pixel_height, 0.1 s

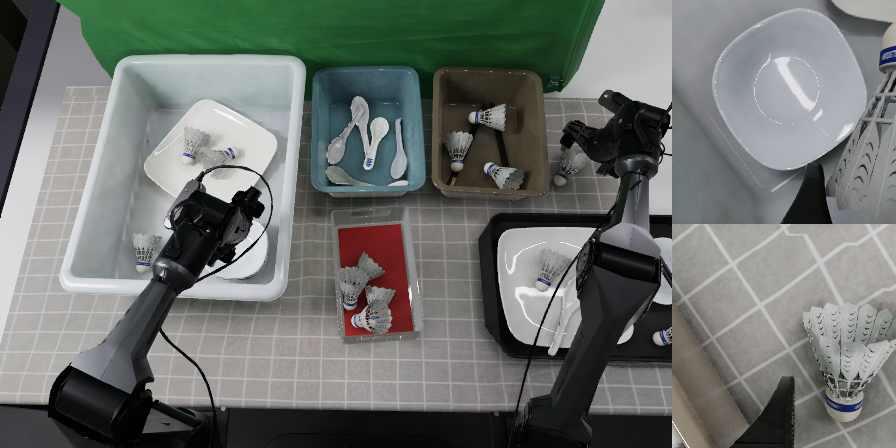R 454 935 528, 1 96 27, 81 15 -57, 77. L -205 844 346, -4 95 31, 56 -24 80, 61. Camera 1016, -4 92 39, 100 4 0

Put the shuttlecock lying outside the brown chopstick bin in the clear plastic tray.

R584152069504500499501 L252224204510516496499
